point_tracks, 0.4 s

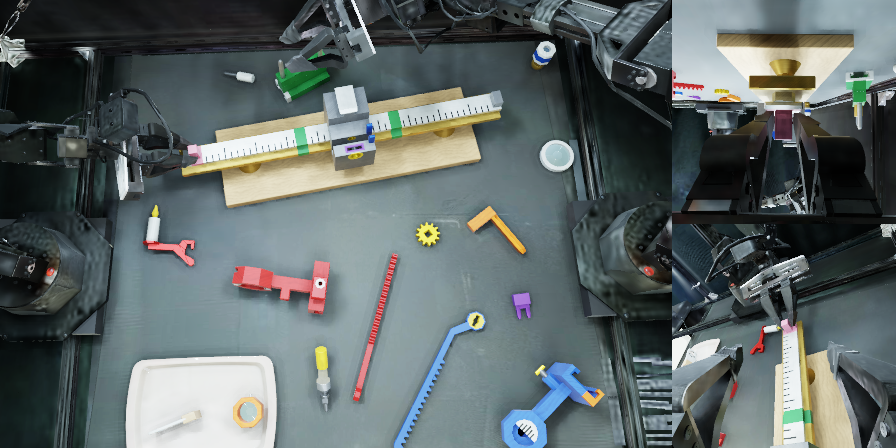R -62 -239 756, -92 37 16, -17 -71 68, 65. L -230 -111 855, 86 -2 51, -18 -94 28, 13. Camera 885, 0 -27 -96
0: (371.6, 14.0, 0.737)
1: (294.7, 67.0, 0.727)
2: (287.8, 36.4, 0.785)
10: (106.7, 148.8, 0.794)
11: (188.0, 143.5, 0.860)
12: (190.2, 162.7, 0.851)

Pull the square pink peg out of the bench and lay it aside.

0: (371.6, 14.2, 0.737)
1: (294.7, 67.3, 0.727)
2: (287.8, 36.6, 0.785)
10: (103.4, 145.2, 0.782)
11: (186.8, 143.8, 0.845)
12: (188.1, 155.6, 0.840)
